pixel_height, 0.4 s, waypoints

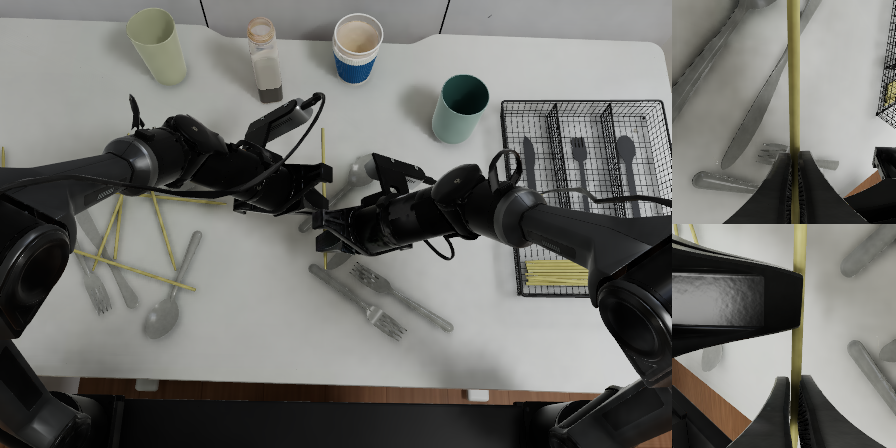R 4 742 236, -68 73 1, 73 68 4, 3. L -9 734 287, 68 73 -1, 73 -68 0, 3. Camera 845, 2 94 33, 100 -2 0

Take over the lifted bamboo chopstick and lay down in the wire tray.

R336243103500501500497 L310204118500499500519
